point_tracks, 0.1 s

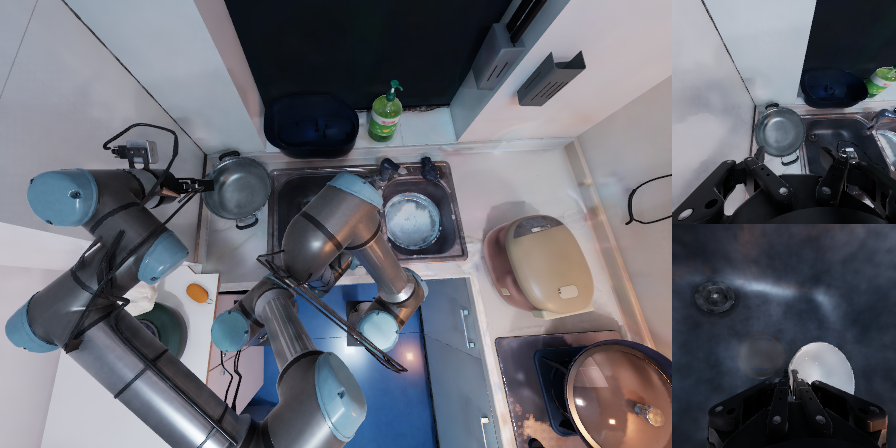R 17 37 1158, 18 -1 98, 98 -12 -18, 7. L -360 -102 624, 0 -22 98, 100 1 0, 88. Camera 990, 0 -27 -96
0: (334.8, 232.9, 1.040)
1: (336.7, 232.1, 1.161)
2: (342.4, 231.5, 1.156)
10: (161.1, 187.2, 0.507)
11: (215.2, 183.8, 0.624)
12: (172.8, 183.6, 0.624)

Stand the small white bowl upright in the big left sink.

0: (334.8, 233.1, 1.044)
1: (337.4, 232.2, 1.164)
2: (341.6, 231.7, 1.160)
